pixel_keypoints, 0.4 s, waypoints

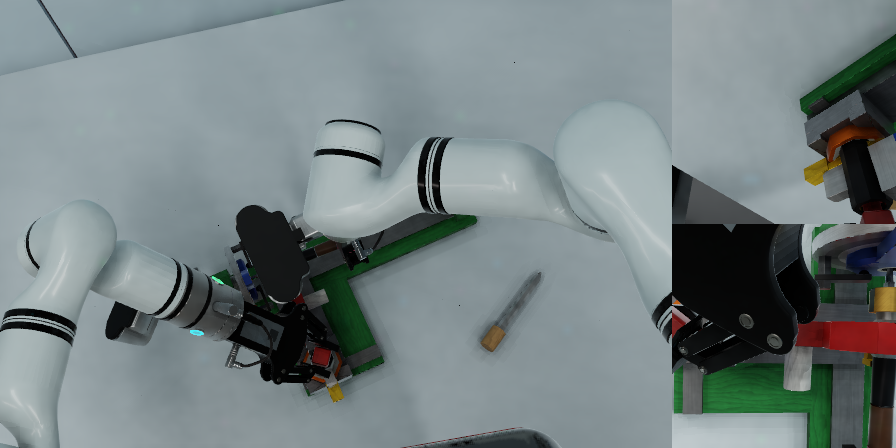R 8 19 998, 0 20 98, -42 -89 18, 29. L -16 149 932, 69 40 61, 32 -92 24, 23. Camera 1063, 0 -27 -96

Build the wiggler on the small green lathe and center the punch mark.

R507492500516552500498493500 L398651499485679499474728500
